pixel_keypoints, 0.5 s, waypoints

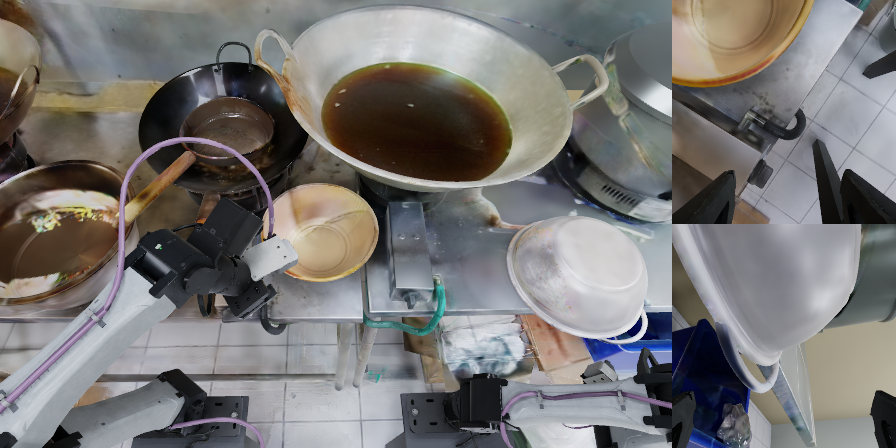R 610 288 814, 32 -73 60, 25 -55 -80, 90. L -135 107 688, 25 26 93, 56 75 -35, 54. Camera 856, 3 -56 -83

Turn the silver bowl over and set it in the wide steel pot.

R777788512753712511791689512 L390576500436617499413564501
